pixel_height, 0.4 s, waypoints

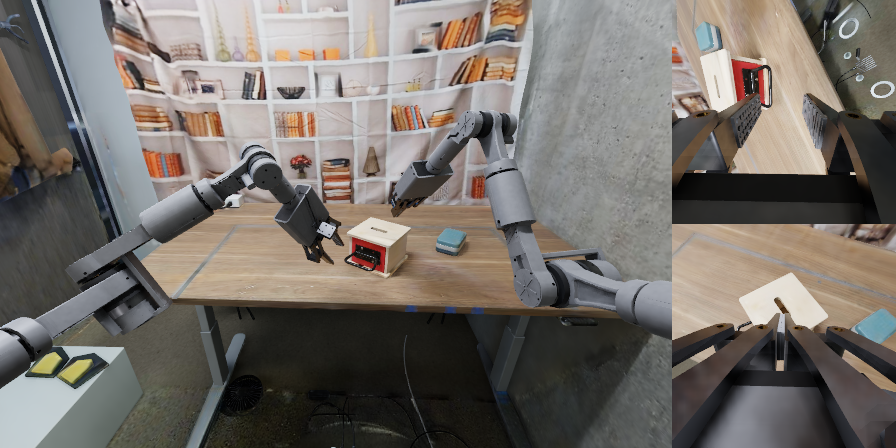R 164 301 740, -22 76 61, 94 1 34, 0. L -9 364 634, 41 82 41, -47 57 -67, 45. Base. Camera 507, 0 42 91, 100 1 0

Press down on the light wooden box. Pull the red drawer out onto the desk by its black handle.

R396211206 L333251143500500500499 B519500500
